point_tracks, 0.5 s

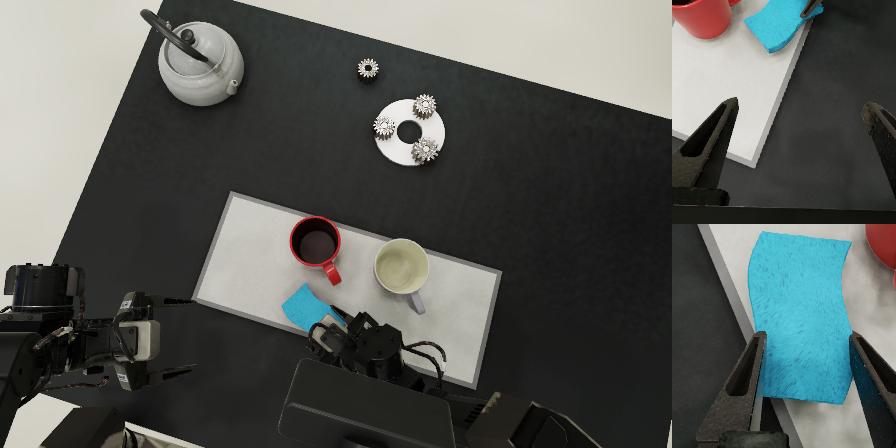R -21 173 747, -57 -34 75, 65 -74 15, 51. L -204 154 595, 74 9 66, 5 98 -20, 84. Camera 810, 0 -20 -98
0: (366.5, 363.6, 0.657)
1: (310.4, 339.2, 0.742)
2: (337.1, 307.3, 0.752)
10: (92.1, 343.1, 0.515)
11: (188.5, 374.8, 0.584)
12: (189.6, 297.3, 0.605)

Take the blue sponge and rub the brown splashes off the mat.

0: (351.2, 355.4, 0.664)
1: (305.0, 323.3, 0.752)
2: (316.9, 309.5, 0.757)
10: (92.1, 342.9, 0.515)
11: (188.5, 374.9, 0.584)
12: (189.6, 296.8, 0.605)
